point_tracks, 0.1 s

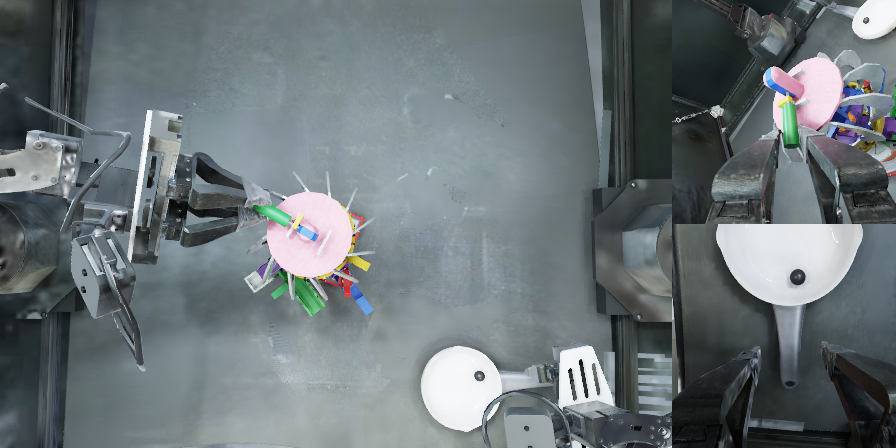R 269 225 630, -21 12 97, -14 -99 9, 45. L -75 -15 441, 91 15 38, -38 68 63, 11. Camera 721, 0 -6 -100
0: (605.3, 417.3, 0.514)
1: (540.9, 417.2, 0.627)
2: (532.4, 367.5, 0.633)
10: (116.9, 184.5, 0.395)
11: (252.0, 219.4, 0.451)
12: (260.9, 196.5, 0.431)

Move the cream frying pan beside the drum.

0: (605.2, 417.1, 0.514)
1: (540.8, 417.1, 0.627)
2: (532.3, 367.3, 0.633)
10: (120.1, 187.8, 0.394)
11: (256.5, 218.7, 0.446)
12: (262.4, 204.0, 0.434)
